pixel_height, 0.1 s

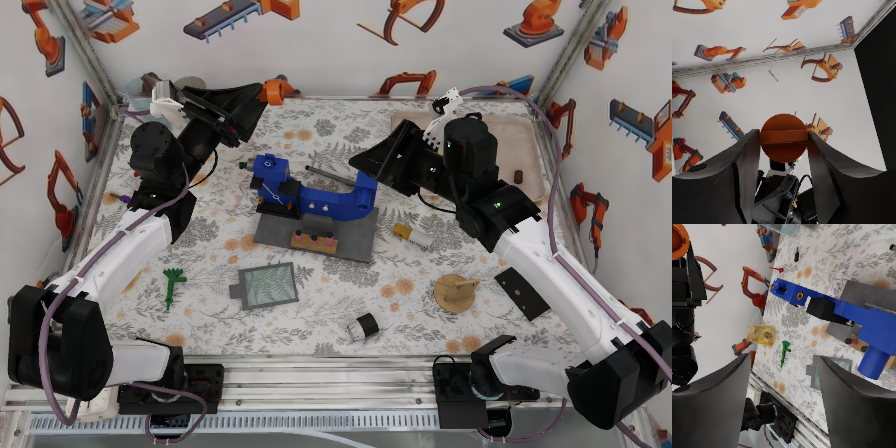R 66 632 471, -68 31 67, 58 79 22, 54. L -122 562 558, 51 -22 83, -12 -97 -19, 37. Camera 954, 2 87 49, 100 -2 0

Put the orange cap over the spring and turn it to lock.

R391182297496502482499 L244088417504503502463
